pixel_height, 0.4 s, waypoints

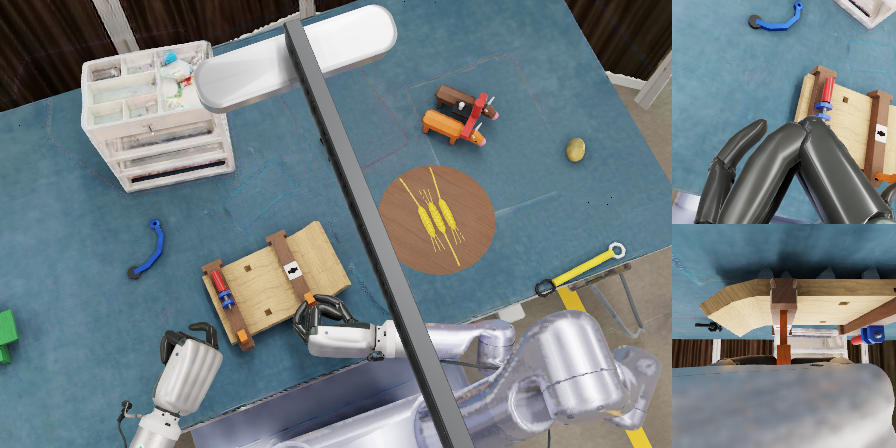R -43 1162 304, -41 50 77, -88 -1 -47, 11, tips -11 99 106, -30 107 138, -31 74 86, -43 74 67, -58 71 57. L -236 1111 233, -16 79 60, 72 -32 61, 26, tips 20 96 117, 44 114 141, 34 77 77, 47 83 63, 62 81 51. Camera 1262, 0 94 35, 100 0 0

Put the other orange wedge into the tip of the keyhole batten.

R310302086500500500489t500500500i500500500m500500500 L184335150500500500504t500500499i500500500
